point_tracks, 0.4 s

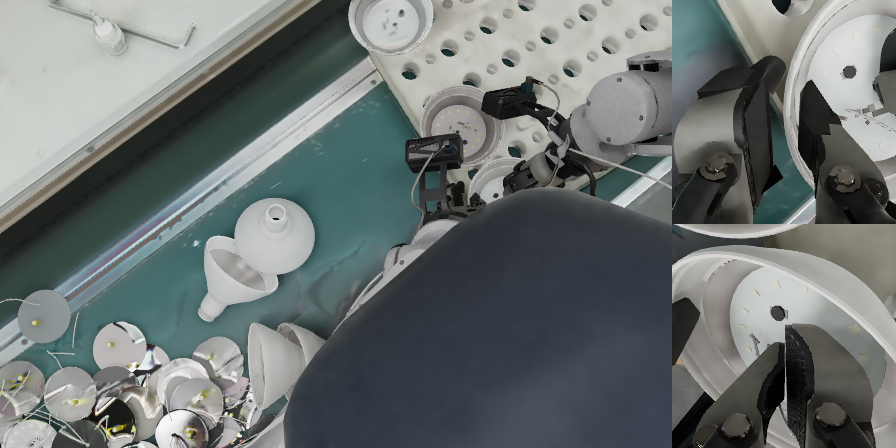R 240 -36 972, -40 38 83, 83 -25 51, 0. L 183 -30 965, 30 -36 88, 93 -10 -36, 6. Camera 1049, 0 -16 -99
0: (567.8, 157.9, 0.872)
1: (504.4, 199.6, 0.967)
2: (514.5, 196.3, 0.977)
10: (456.1, 234.7, 0.859)
11: (478.6, 201.0, 0.960)
12: (459.9, 203.1, 0.969)

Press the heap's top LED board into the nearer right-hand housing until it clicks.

0: (565.8, 161.1, 0.884)
1: (503.7, 202.4, 0.979)
2: (513.8, 199.1, 0.989)
10: (455.9, 235.0, 0.859)
11: (476.5, 201.5, 0.961)
12: (462.0, 203.1, 0.968)
